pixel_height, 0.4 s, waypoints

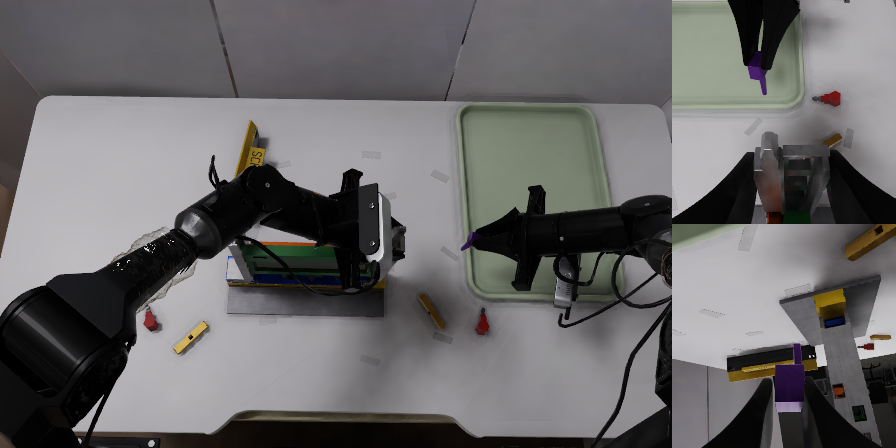R 228 800 294, -74 65 15, -30 -12 -95, 14. L 84 733 268, 78 62 -1, -2 0 -100, 36. Camera 929, 1 93 37, 100 -1 0

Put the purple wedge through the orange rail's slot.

R470238143502490494486 L383241197499500490464
